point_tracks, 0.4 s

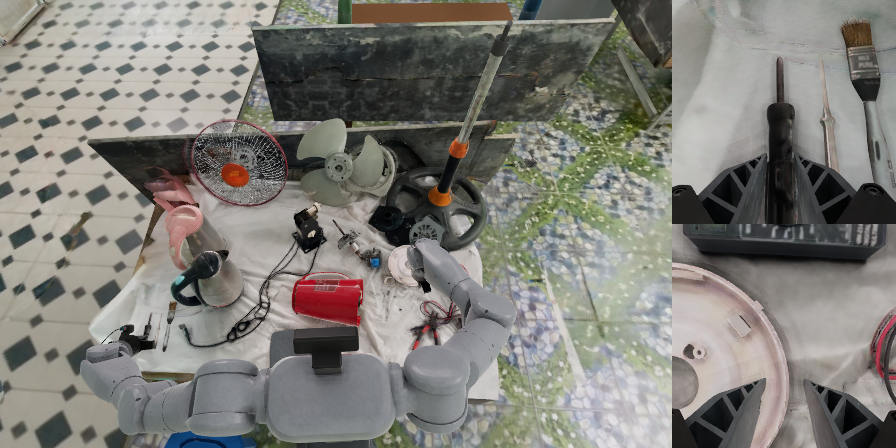R 309 216 1378, 13 50 86, 21 83 -51, 25. L -675 402 1303, -7 0 100, 100 0 7, 18. Camera 1329, -2 -52 -85
0: (421.4, 269.5, 1.275)
1: (417.2, 276.8, 1.389)
2: (421.1, 287.7, 1.366)
10: (126.9, 350.0, 1.183)
11: (149.5, 338.5, 1.304)
12: (138.4, 338.7, 1.301)

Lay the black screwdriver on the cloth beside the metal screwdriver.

0: (421.1, 270.9, 1.282)
1: (417.1, 278.6, 1.395)
2: (420.6, 288.6, 1.374)
10: (127.7, 350.0, 1.188)
11: (147.5, 338.5, 1.308)
12: (141.6, 338.7, 1.307)
